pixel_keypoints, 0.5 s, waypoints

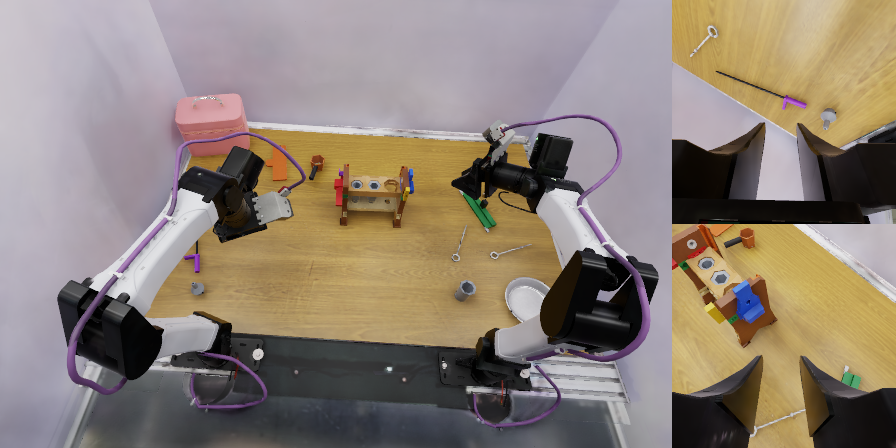R 301 -114 840, -67 -35 65, 70 -59 40, 39. L -242 9 792, -8 20 98, 32 93 -17, 32. Camera 843, 2 -54 -84

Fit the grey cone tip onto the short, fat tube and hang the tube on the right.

R674451500616441498632419502 L351540548358589511362562529
